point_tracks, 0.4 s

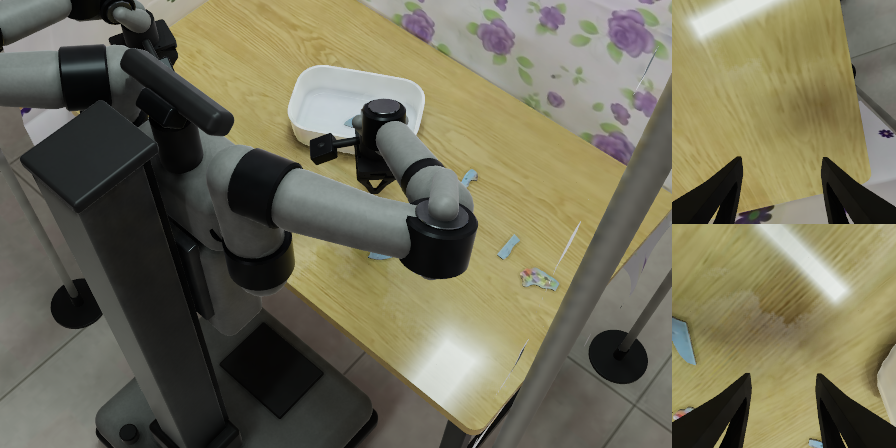R 66 -78 1457, 0 55 83, -5 -83 55, 41. L -332 -266 1507, 0 55 84, -88 39 -26, 50. Base. Camera 1260, 0 -55 -84
0: (376.9, 135.2, 1.357)
1: (375.3, 193.5, 1.440)
2: (372.6, 165.6, 1.474)
10: (138.8, 26.8, 1.407)
11: (133.7, 83.2, 1.498)
12: (170.1, 69.8, 1.516)
base: (0.000, 0.000, 0.000)

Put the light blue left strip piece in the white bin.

0: (385.8, 188.5, 1.326)
1: (384.0, 244.9, 1.409)
2: (379.0, 215.8, 1.442)
10: (138.8, 26.9, 1.407)
11: (133.6, 83.3, 1.498)
12: (170.1, 69.8, 1.516)
